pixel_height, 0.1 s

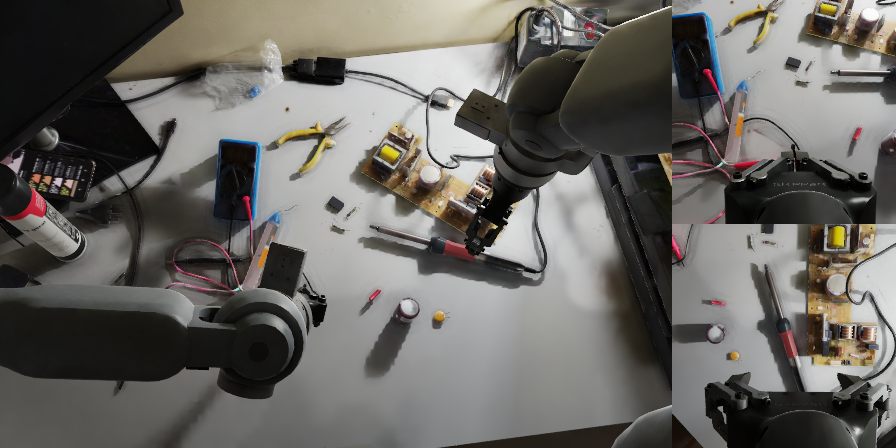R 211 870 313, -2 100 -6, 55 6 83, 101. L -47 932 236, 11 91 40, 97 0 -26, 3. Camera 999, 0 94 34, 100 0 0

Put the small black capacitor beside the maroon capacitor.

R488225129500500500501 L326298066500507500497
